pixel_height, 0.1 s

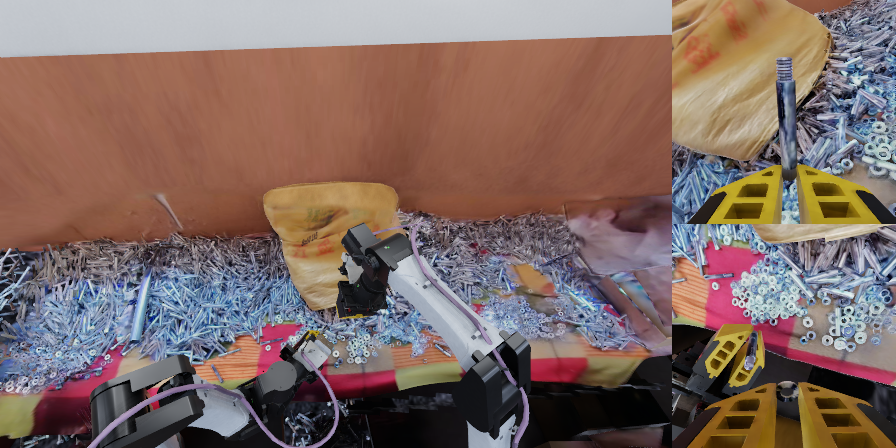R 33 682 363, -35 94 -2, 92 34 20, 13. L -39 766 345, 47 19 86, 77 38 -51, 7. Camera 1189, 1 73 69, 100 -1 0

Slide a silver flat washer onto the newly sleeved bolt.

R340316503500497506487 L318337423500500500493
